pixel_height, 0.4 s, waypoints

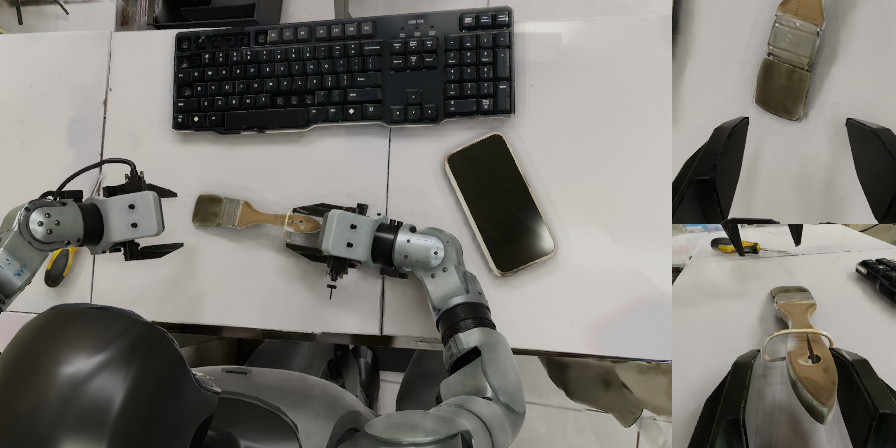R -240 819 56, -97 15 19, 20 5 98, 37. L -395 792 66, 48 87 9, 11 4 -99, 56. Camera 848, -23 97 7, 97 23 0

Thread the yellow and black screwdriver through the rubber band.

R299229029500500500496 L154221063506485492501
